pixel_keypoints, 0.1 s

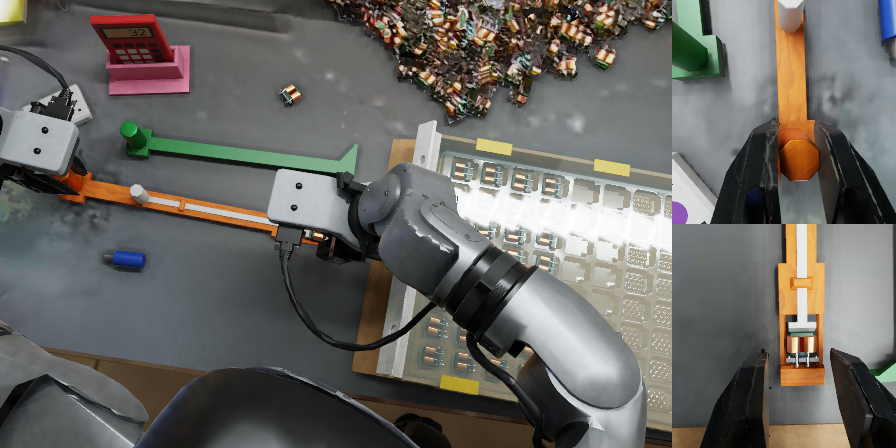R -9 9 715, -40 14 91, 19 -95 23, 34. L -270 -45 723, 47 33 82, -23 94 -24, 18. Camera 724, 0 -23 -97

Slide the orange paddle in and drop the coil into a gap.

R550482486488550487499467489 L135355492229441499235414493
